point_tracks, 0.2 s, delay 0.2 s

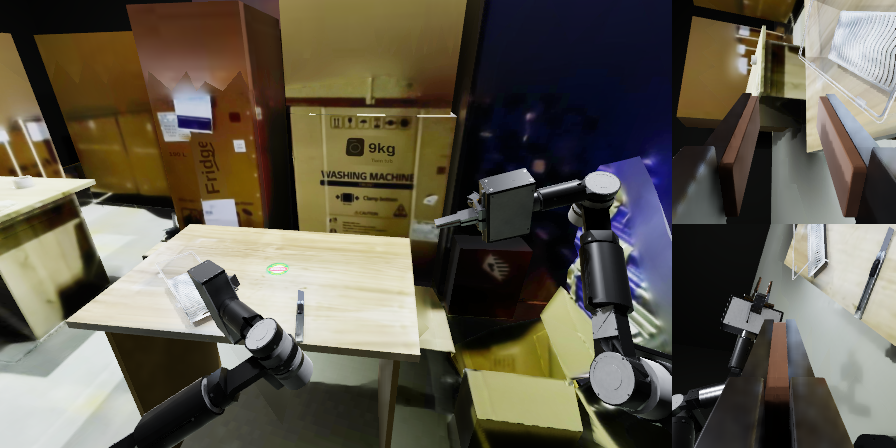R 218 -2 658, -95 24 21, 31 68 66, 0. L -295 129 694, -65 -13 75, 27 88 39, 25. Base. Camera 601, -1 -90 -44
0: (503.6, 208.5, 0.633)
1: (441.4, 219.7, 0.651)
2: (442.3, 226.3, 0.664)
10: (220.7, 300.8, 0.603)
11: (204.4, 291.7, 0.702)
12: (195.4, 274.9, 0.685)
base: (0.000, 0.000, 0.000)

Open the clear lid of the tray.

0: (503.6, 208.6, 0.633)
1: (441.4, 219.7, 0.651)
2: (442.3, 226.3, 0.664)
10: (220.6, 300.7, 0.603)
11: (204.3, 291.6, 0.702)
12: (195.4, 275.1, 0.685)
base: (0.011, -0.016, -0.011)
